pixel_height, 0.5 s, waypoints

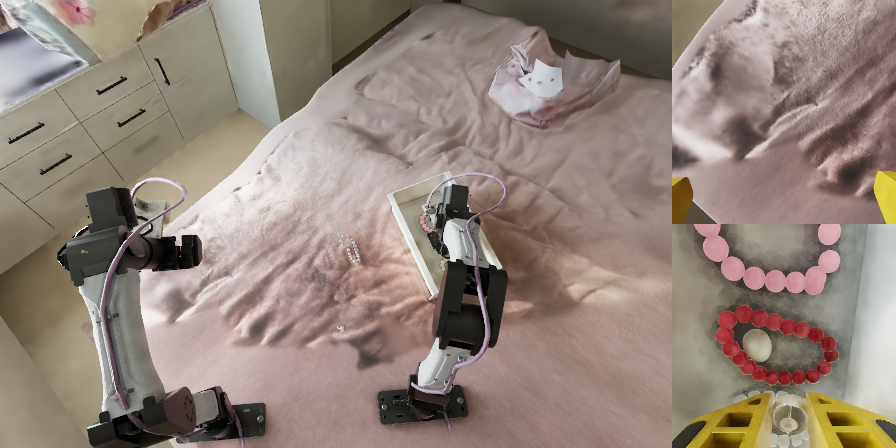R 291 902 518, 24 91 32, 90 -34 27, 17. L -351 673 369, -5 88 48, 100 1 9, 94. Camera 979, -2 84 54, 100 2 0

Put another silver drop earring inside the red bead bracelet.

R451239086503500497497 L168253306500500500501
